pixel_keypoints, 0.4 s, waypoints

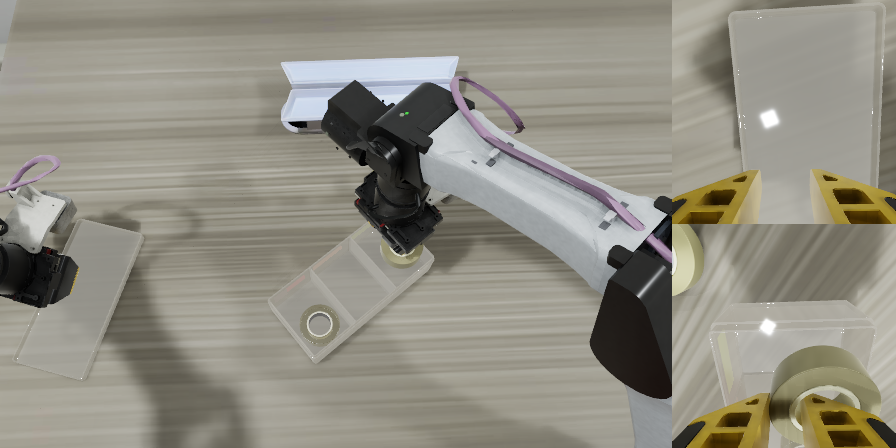R 73 11 734, 1 40 92, 63 71 -31, 16. L -365 64 736, 8 14 99, 96 25 -11, 25. Camera 766, 0 -39 -92

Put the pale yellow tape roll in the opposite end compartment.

R565450500551505497561521503 L143555499218563501190552500
